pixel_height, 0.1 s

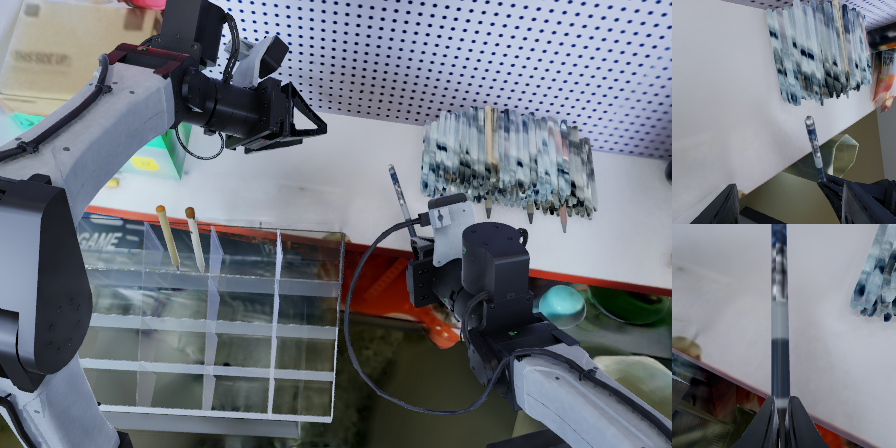R 141 636 301, -29 58 76, 95 5 32, 7. L -18 544 419, 78 59 20, 63 -74 -25, 49. Camera 701, 4 89 46, 100 -4 0

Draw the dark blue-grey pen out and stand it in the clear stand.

R401214091521482505493 L329127158491502488501
